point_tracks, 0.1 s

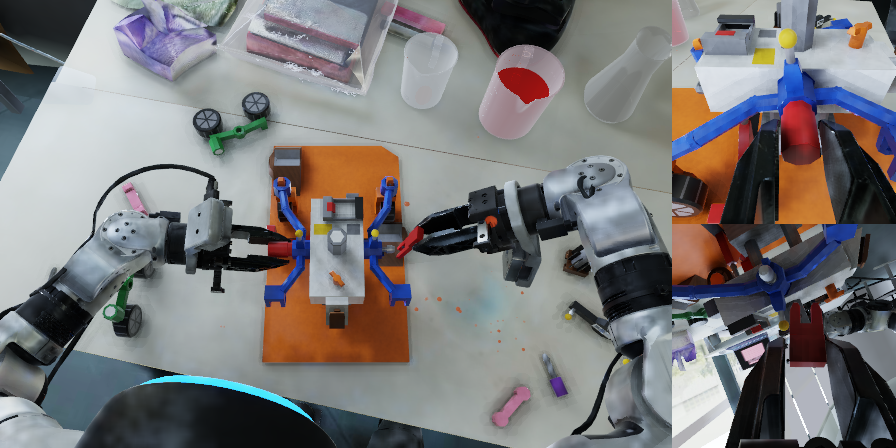R 95 15 550, -85 25 46, -18 69 -70, 19. L -68 33 614, 97 9 24, 0 93 -36, 19. Camera 682, 0 -37 -93
0: (535.0, 208.7, 0.494)
1: (423.3, 225.7, 0.564)
2: (421.3, 251.1, 0.536)
10: (178.7, 242.9, 0.585)
11: (280.0, 265.8, 0.607)
12: (281.1, 235.7, 0.621)

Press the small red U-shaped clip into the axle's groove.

0: (505.4, 177.8, 0.480)
1: (410.5, 218.0, 0.564)
2: (410.1, 236.3, 0.548)
10: (178.7, 242.9, 0.585)
11: (280.2, 260.3, 0.609)
12: (280.9, 241.0, 0.618)
